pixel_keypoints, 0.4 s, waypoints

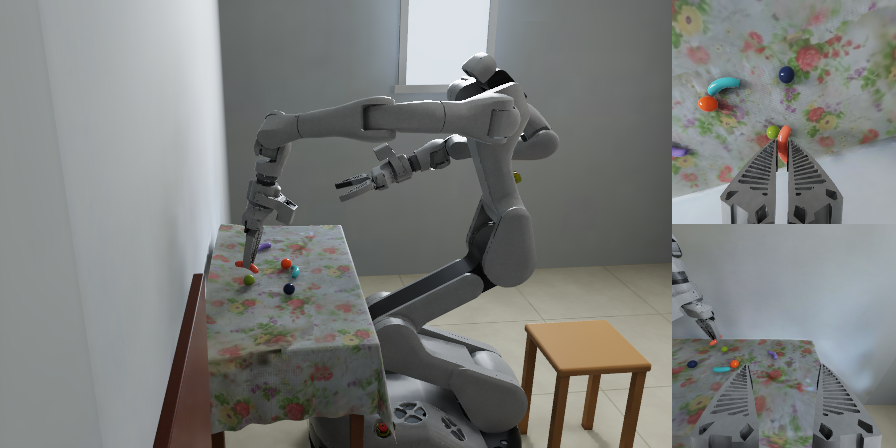R 15 -104 2151, -93 37 3, -11 -35 93, 119. L -242 104 1842, -24 90 36, -22 31 -93, 18. Camera 811, 0 -94 -34

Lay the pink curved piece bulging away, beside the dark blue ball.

L426498499418560502418553497
